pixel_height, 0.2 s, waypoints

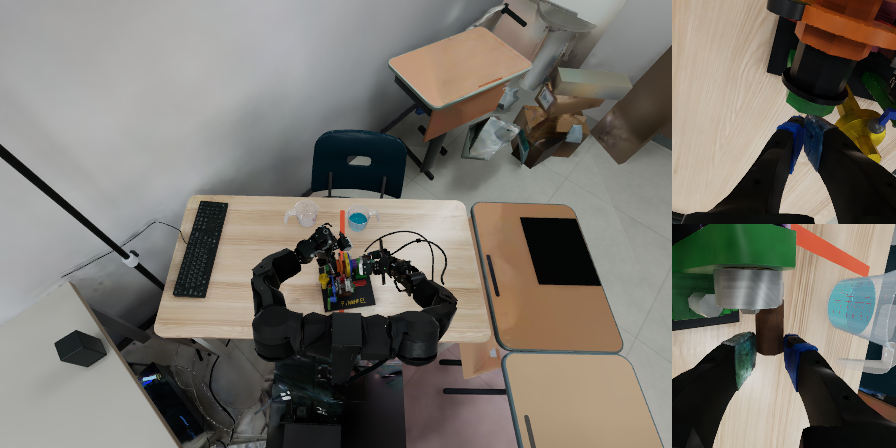R 148 1198 548, -44 71 55, -11 -66 75, 17. L -20 1149 500, 0 100 1, 40 1 -92, 0. Camera 1268, 2 87 50, 100 -2 0

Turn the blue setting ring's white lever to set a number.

R370259066499501499483 L324266109498498499500
